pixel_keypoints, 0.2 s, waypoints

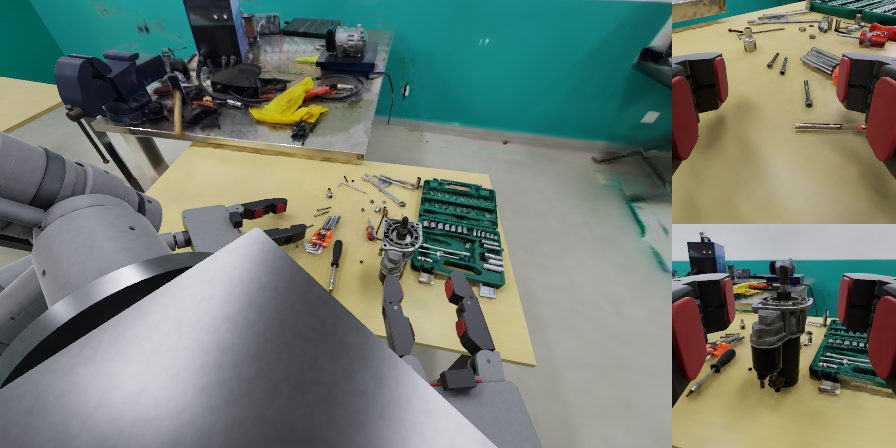R 164 115 551, -6 -77 64, 100 -4 4, 106. L -135 -18 885, 82 -18 55, 51 67 -53, 106. Base. Head 46 48. Camera 690, 0 -67 -75

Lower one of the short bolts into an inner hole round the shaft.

R604689500554593500617588500 L418505497465513499448475493 B500500500
